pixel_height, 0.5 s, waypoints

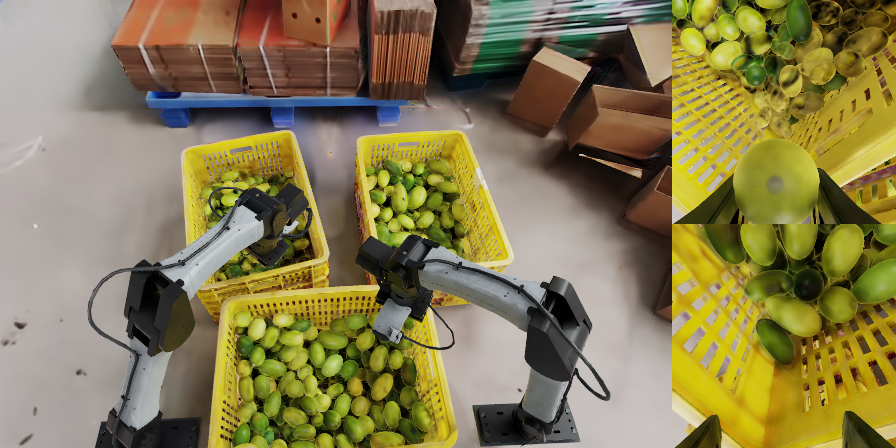R 164 860 336, 13 99 5, -88 9 46, 59. L -171 847 464, -27 94 20, 78 34 -53, 34. Camera 1163, 1 84 54, 100 -2 0

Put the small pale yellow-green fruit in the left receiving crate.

R383377173488525505501 L239237173497501475497
